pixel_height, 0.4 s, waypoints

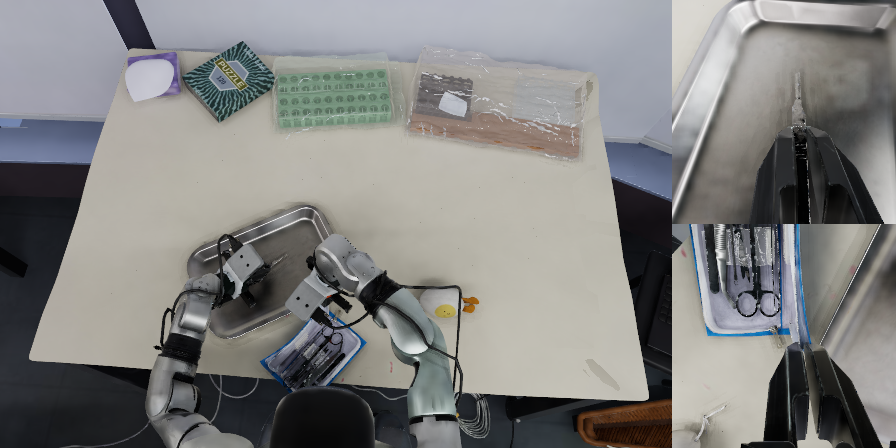R -25 989 280, -14 97 -20, -75 3 67, 2. L -146 1034 364, 60 62 50, 61 5 -79, 8. Camera 1072, 0 91 41, 100 0 0

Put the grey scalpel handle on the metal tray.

R324302083500500500498 L263268038500499500492
